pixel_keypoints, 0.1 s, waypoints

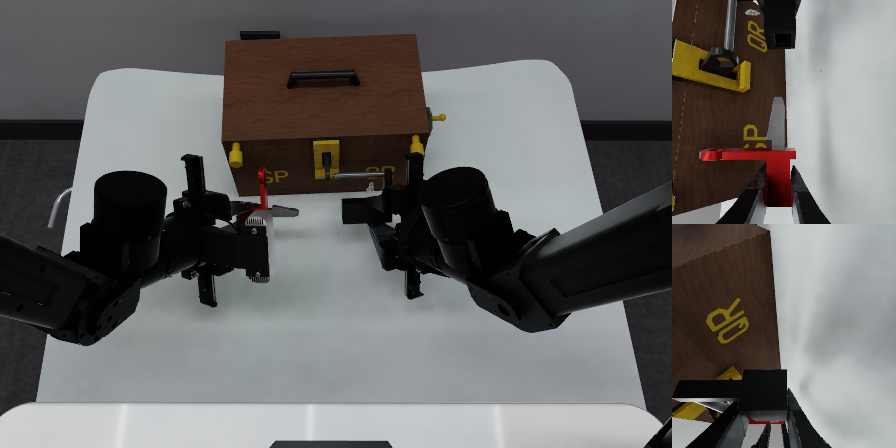R 44 -15 696, -53 -28 80, 3 94 35, 26. L -106 -12 692, 57 -29 76, 2 94 35, 16. Camera 691, 0 -43 -90

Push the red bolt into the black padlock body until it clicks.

R580526498518457501518497495 L339537490411497495410474503
